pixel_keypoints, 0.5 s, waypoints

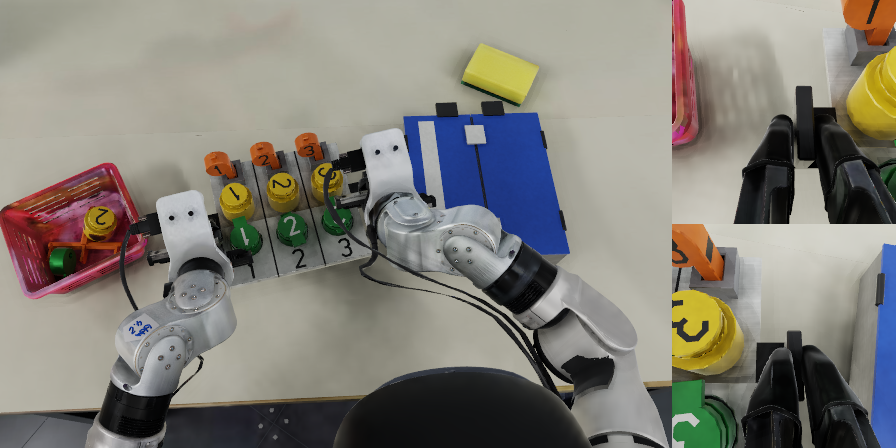R 42 -50 679, -20 -39 90, 97 -23 12, 8. L -166 3 657, -22 -48 85, 97 -22 12, 8. Camera 682, 0 -41 -91

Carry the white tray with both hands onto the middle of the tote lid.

R741462469688410478704408474 L535502508532424505517426509
